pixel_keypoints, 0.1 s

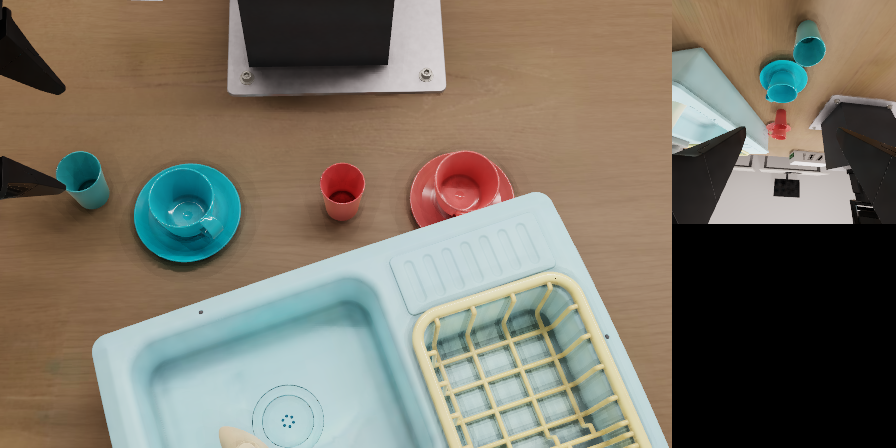R -223 -70 693, 63 23 74, -12 -91 39, 85. Camera 787, 0 -36 -93

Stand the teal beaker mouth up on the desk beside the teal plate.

done
